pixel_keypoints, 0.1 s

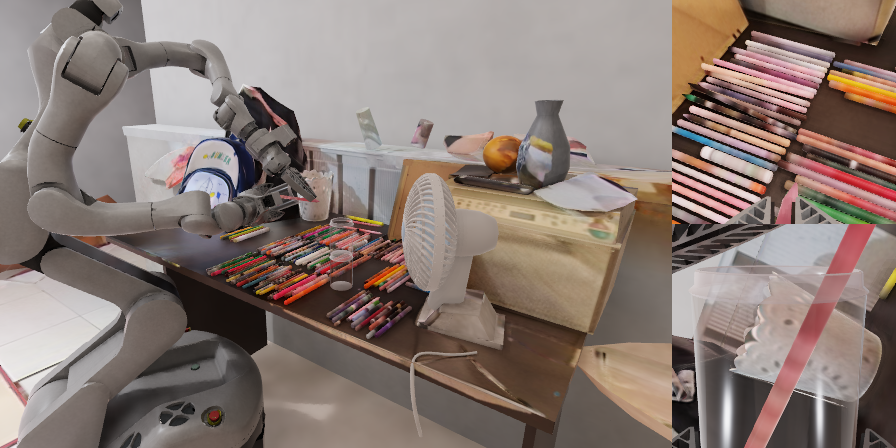R -190 -75 1315, 28 -20 94, 35 93 9, 83. L -75 -82 1238, 69 72 4, -25 29 -92, 9. Camera 469, 0 -95 -31

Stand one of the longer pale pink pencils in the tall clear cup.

R422473500434443500444485500 L447414499473460496477456504
